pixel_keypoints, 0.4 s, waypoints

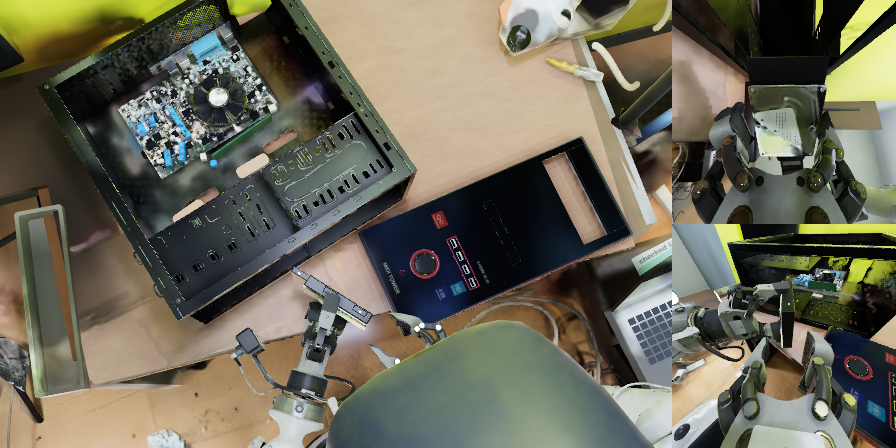R 70 158 1220, -84 -50 20, 54 -83 17, 48. L -6 113 1240, 28 -94 20, 1 -20 -98, 91. Camera 1330, 0 -20 -98

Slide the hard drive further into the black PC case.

R603714502521675503545620502 L462721502485600519485608486
